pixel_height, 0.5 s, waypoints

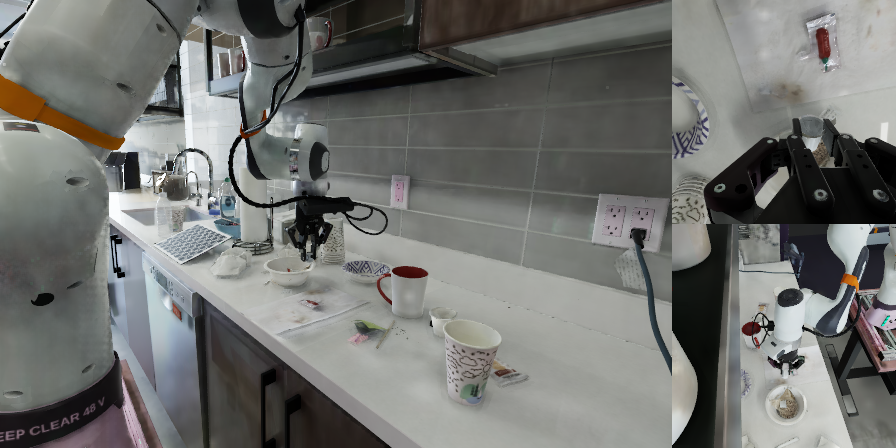R -67 284 920, -1 100 9, -86 3 -51, 27. Camera 396, 1 21 98, 100 -3 0

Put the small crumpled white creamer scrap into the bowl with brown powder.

R286256081491449497499
